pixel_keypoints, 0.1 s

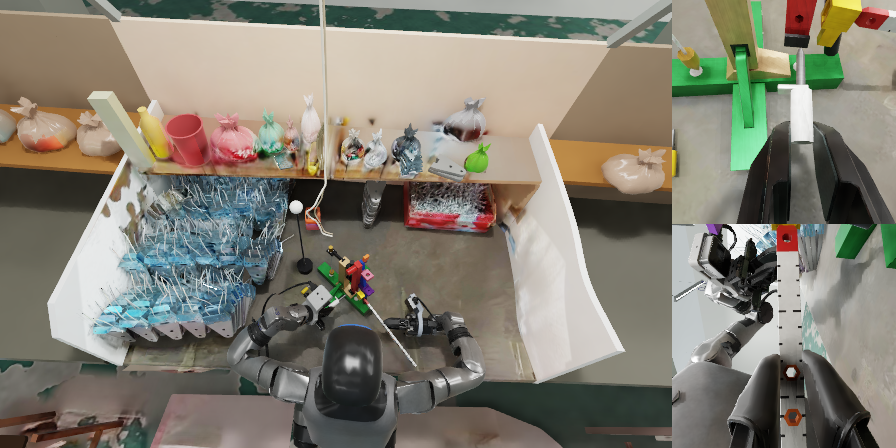R 147 294 1040, -100 -8 1, -3 46 88, 14. L -17 249 1058, 62 -2 78, 62 63 -47, 13. Camera 1120, 1 -56 -83

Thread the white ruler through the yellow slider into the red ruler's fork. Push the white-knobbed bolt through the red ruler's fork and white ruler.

R588650501549644507547647495 L467635499497625501493618495
